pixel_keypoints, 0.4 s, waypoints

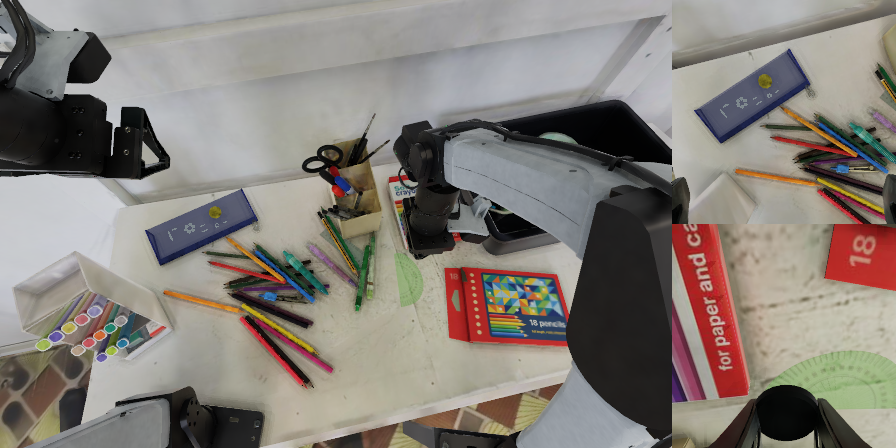R 154 43 565, 7 55 83, 6 83 -55, 29. L -247 -74 343, 7 4 100, 100 3 -7, 98. Camera 567, -4 -51 -86

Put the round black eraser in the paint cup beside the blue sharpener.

R703370396664435415668449446 L156341499
